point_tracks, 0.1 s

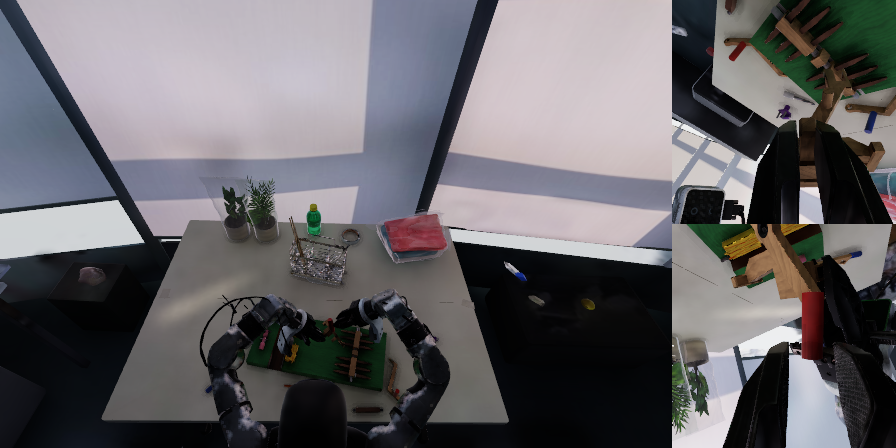R 5 265 878, -75 43 50, -33 42 -85, 24. L -43 324 910, 62 61 49, -40 -29 87, 9. Camera 1073, 3 -69 -73
0: (373.5, 307.6, 0.818)
1: (340.4, 315.2, 0.896)
2: (335.3, 326.0, 0.859)
10: (291.9, 318.2, 0.851)
11: (319.0, 334.8, 0.923)
12: (322.7, 340.9, 0.898)

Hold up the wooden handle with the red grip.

0: (373.5, 307.7, 0.817)
1: (340.5, 315.1, 0.897)
2: (335.2, 326.2, 0.858)
10: (291.2, 317.6, 0.853)
11: (318.3, 334.5, 0.924)
12: (321.0, 338.7, 0.907)
